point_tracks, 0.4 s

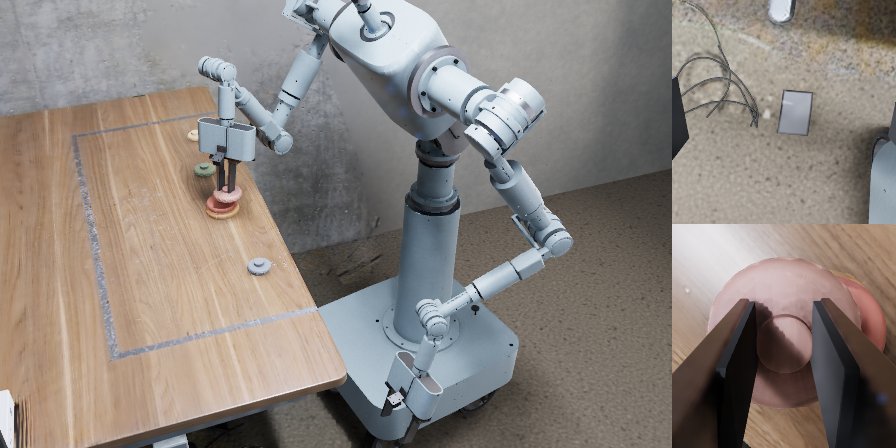R -294 -101 1915, -7 90 43, -93 -22 31, 23. L 154 506 1802, -27 86 43, -50 -50 71, 88. Base. Camera 1154, 0 -80 -59
0: (226.4, 143.8, 1.863)
1: (233.2, 187.8, 1.908)
2: (219.2, 184.6, 1.922)
10: (412.1, 388.6, 1.750)
11: (385.5, 410.2, 1.840)
12: (409.3, 440.3, 1.764)
base: (0.000, 0.000, 0.000)

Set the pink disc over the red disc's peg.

0: (219.6, 143.7, 1.886)
1: (224.8, 186.8, 1.933)
2: (214.2, 184.3, 1.943)
10: (412.1, 388.5, 1.750)
11: (385.5, 410.2, 1.840)
12: (409.3, 440.3, 1.764)
